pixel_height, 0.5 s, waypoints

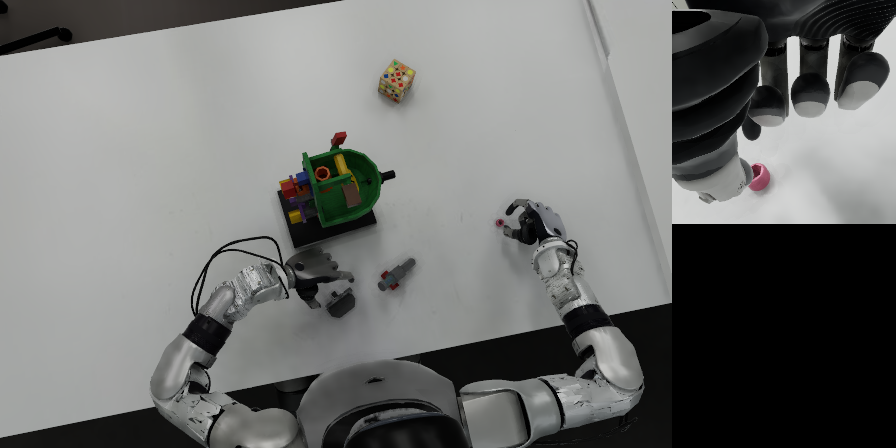R 340 834 213, -48 86 17, -35 -1 -94, 23, tips -8 -81 132, -9 -117 132, 2 -77 89, 16 -82 84, 33 -86 75. L -11 814 73, 29 87 -40, 80 1 60, 66, tips -11 59 137, -12 139 132, 3 80 84, 18 83 80, 32 84 73. Camera 864, 0 97 24, 100 0 0

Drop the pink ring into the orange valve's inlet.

R501222012500499499498t500500500i500500500r500500500 L330291051500500500505t500501500i500499500r500500500
